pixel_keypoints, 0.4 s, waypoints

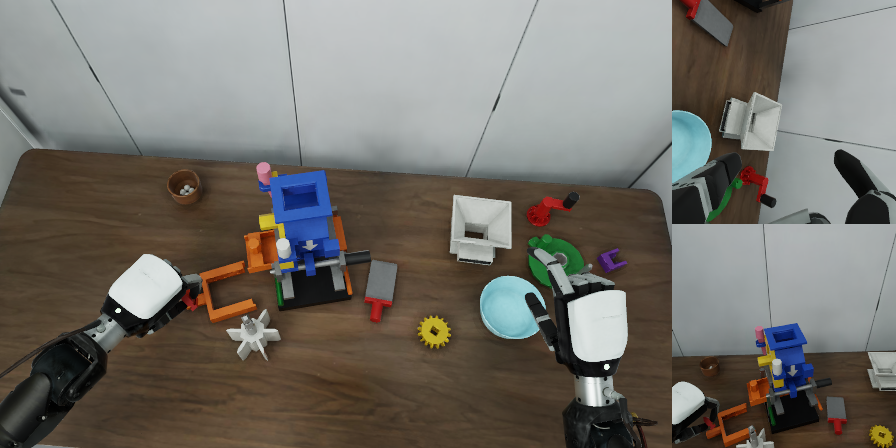R 283 80 801, -32 -45 83, -11 -86 -51, 71, tips -13 110 183, -9 201 178, -16 123 108, -30 128 112, -51 130 118. L -255 129 939, 22 33 92, 75 -66 6, 10, tips 43 146 165, 42 173 161, 39 129 100, 54 131 101, 76 130 103. Camera 1005, 0 -44 -90

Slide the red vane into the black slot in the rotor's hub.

R748656500689620501693541498t500501500i500500500m500500500 L343564507385616483374628481i500500500
